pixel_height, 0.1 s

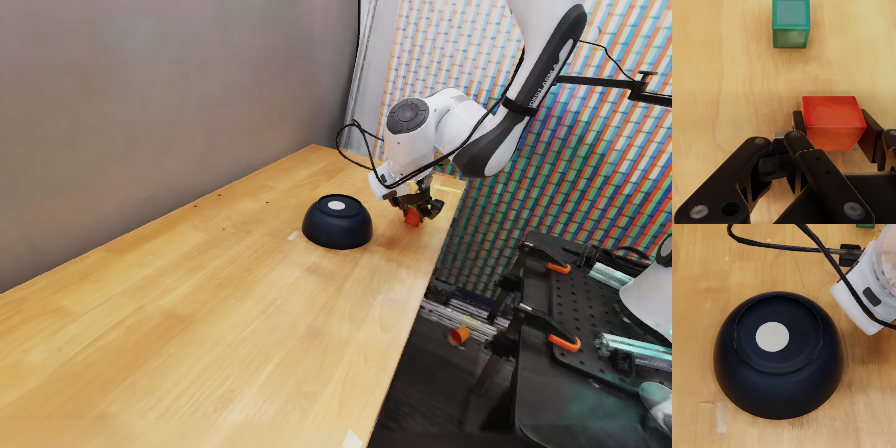R 233 383 705, 32 80 50, 85 0 -53, 41. Camera 406, 5 52 85, 100 -9 0

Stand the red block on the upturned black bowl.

R416214028500499500460
